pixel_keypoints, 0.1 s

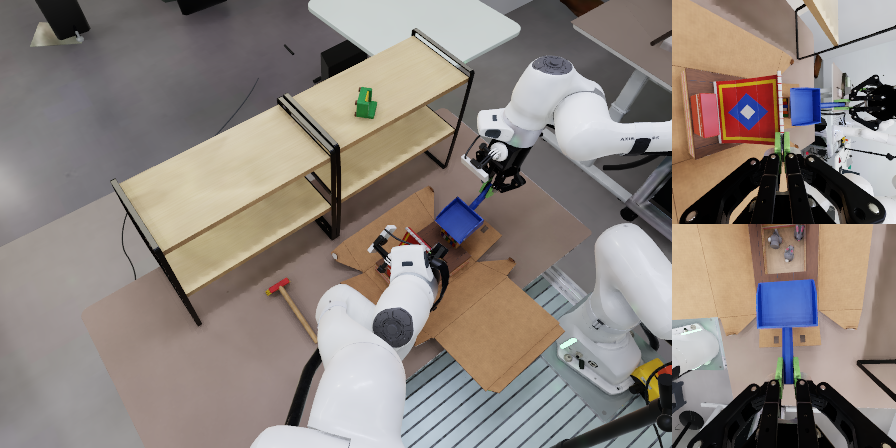R 366 -81 1207, -16 64 75, -61 -66 43, 16. L 219 72 1130, 36 -30 89, 50 -74 -45, 5. Camera 1150, 0 -54 -84

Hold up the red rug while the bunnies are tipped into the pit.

R678389514658449511651442506 L585578500598543501594551499
